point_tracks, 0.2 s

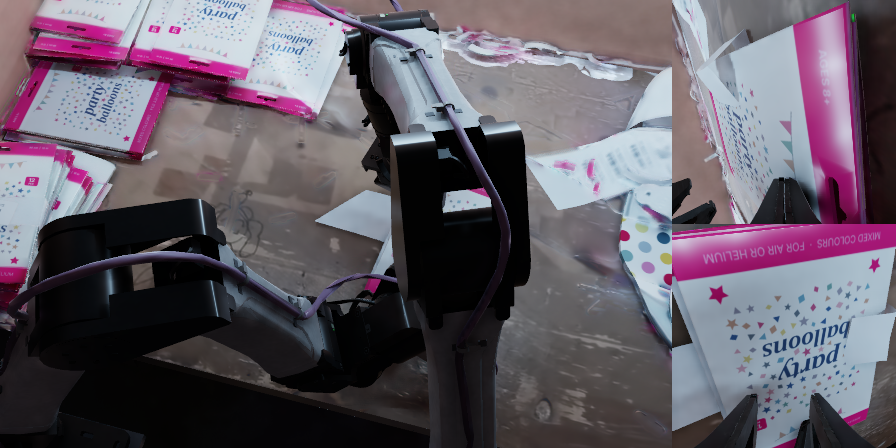R 111 -31 884, 31 57 76, 82 24 -52, 26. L 108 70 879, 48 -36 80, -33 77 54, 0. Camera 833, 0 -47 -88
0: (403.4, 132.4, 0.794)
1: (410.9, 194.0, 0.896)
2: (444.3, 202.6, 0.872)
10: (383.2, 329.1, 0.783)
11: (421.9, 287.8, 0.885)
12: (428.5, 275.8, 0.874)

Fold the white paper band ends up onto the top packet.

0: (387.4, 128.1, 0.796)
1: (380.5, 184.7, 0.905)
2: (413.1, 200.0, 0.885)
10: (381.8, 328.9, 0.785)
11: (420.3, 289.4, 0.888)
12: (427.0, 277.4, 0.877)
